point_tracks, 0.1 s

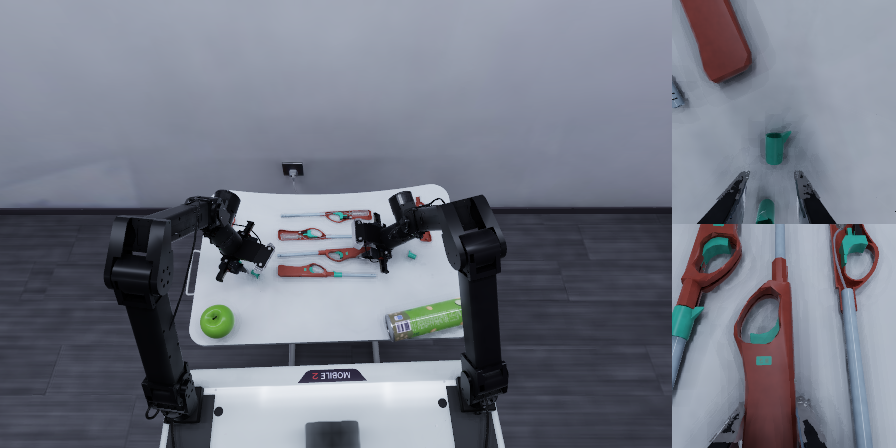R 64 77 1088, -71 38 59, -6 -87 49, 30. L -229 108 1035, 25 57 78, -37 80 -47, 26. Camera 996, -1 -50 -87
0: (394.0, 236.1, 1.018)
1: (360.0, 260.3, 1.076)
2: (358.3, 244.0, 1.101)
10: (226.9, 240.7, 0.941)
11: (244.0, 273.0, 1.024)
12: (252.4, 257.9, 1.046)

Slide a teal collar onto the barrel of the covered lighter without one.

0: (394.0, 236.1, 1.018)
1: (359.8, 258.1, 1.079)
2: (358.5, 246.2, 1.097)
10: (226.4, 240.0, 0.940)
11: (243.5, 272.2, 1.024)
12: (252.1, 256.7, 1.045)
